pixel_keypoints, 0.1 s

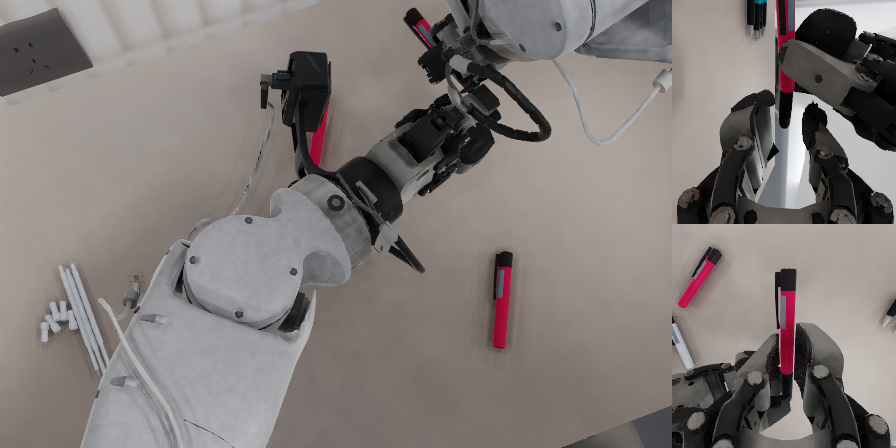R 93 -136 729, -19 3 98, 81 -56 18, 11. L 112 -91 717, 72 -57 39, 17 -41 -90, 21. Camera 745, 0 -31 -95

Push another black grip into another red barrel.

R674195507608257507627238505 L508477485625332489607377494
